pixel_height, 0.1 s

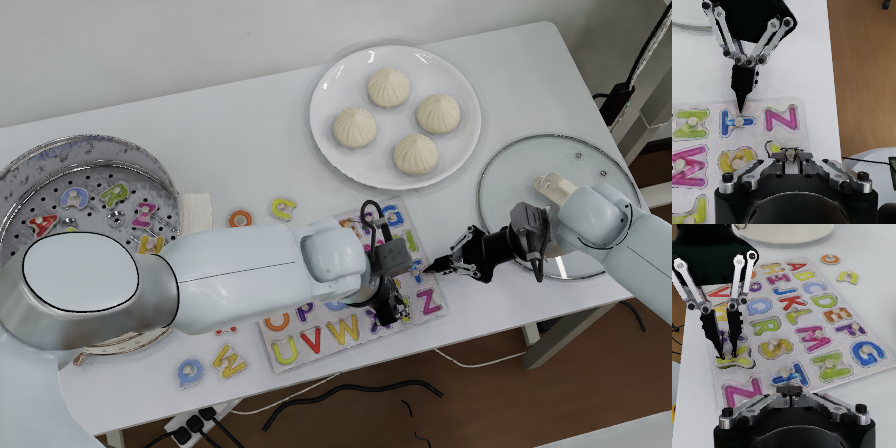R 153 1057 399, -72 70 -1, -3 -1 100, 0. L 109 1046 326, 41 91 5, 25 -5 -97, 8. Camera 1071, 0 91 42, 100 0 0

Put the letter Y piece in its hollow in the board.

R428272012500500499500 L403309024500500500492
